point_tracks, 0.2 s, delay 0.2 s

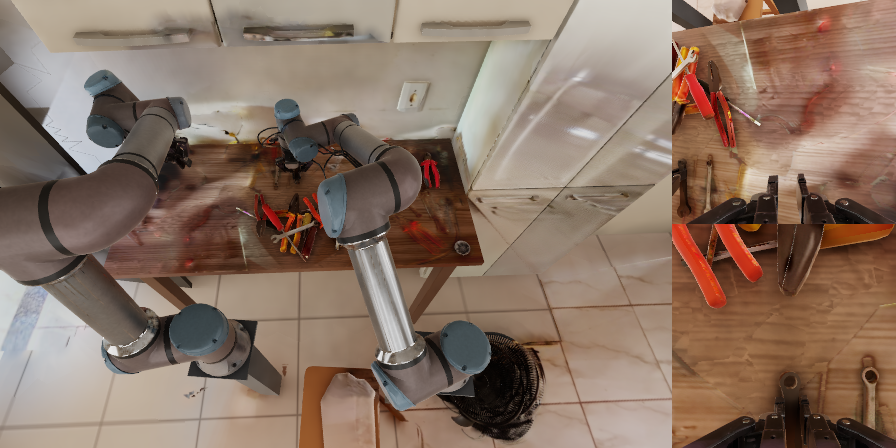R -147 -183 1305, 0 51 86, -100 3 -2, 16. L -472 -190 1095, 31 48 82, -95 19 24, 19. Camera 1047, 0 -51 -86
0: (293.1, 152.7, 1.202)
1: (301.2, 174.7, 1.305)
2: (291.6, 175.0, 1.304)
10: (156.8, 136.7, 0.997)
11: (179.5, 164.5, 1.100)
12: (190.0, 161.6, 1.091)

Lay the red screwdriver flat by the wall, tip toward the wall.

0: (293.2, 153.5, 1.204)
1: (303.1, 175.4, 1.307)
2: (289.9, 175.8, 1.306)
10: (156.8, 136.6, 0.997)
11: (179.5, 164.4, 1.100)
12: (189.9, 161.5, 1.090)
